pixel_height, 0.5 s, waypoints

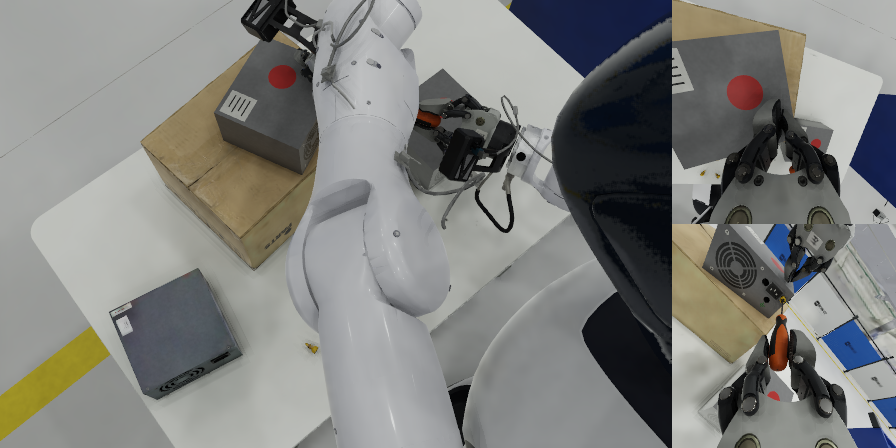R 126 854 504, -89 3 45, 30 -71 64, 24. L -33 816 570, -29 85 45, 58 -22 79, 0. Camera 1082, 0 93 36, 100 0 0

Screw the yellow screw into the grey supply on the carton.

R414111228472500516476 L317069256497500496500
